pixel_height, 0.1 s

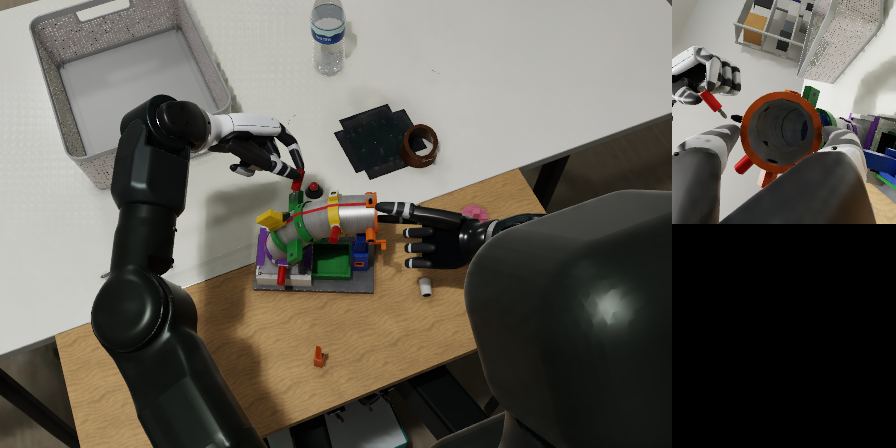R 65 932 523, -94 -2 35, 8 96 28, 61, tips -19 32 218, -12 106 212, -21 60 145, -42 70 137, -64 81 133. L -48 832 533, 86 40 -32, 9 49 86, 12, tips 25 101 183, 18 136 181, 26 99 132, 45 106 120, 66 117 112. Camera 1107, 0 88 48, 100 0 0

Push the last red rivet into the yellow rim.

R379215174500500500455t500500500i500500500 L313163276499493480488t500500500i500500500
